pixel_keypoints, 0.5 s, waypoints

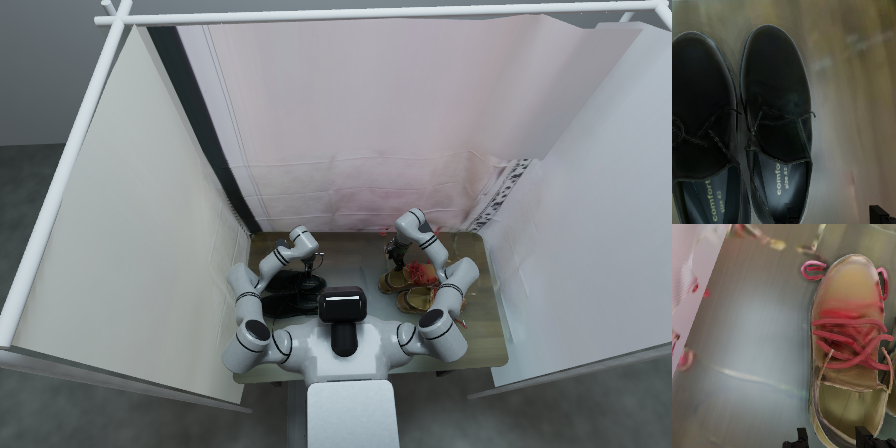R 221 147 1405, -2 48 88, 37 82 -44, 45. L -95 161 1406, 2 36 93, 14 -92 35, 65. Camera 1452, 1 -48 -87

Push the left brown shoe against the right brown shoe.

R564548549554554547562579545 L478557464481558468479594456
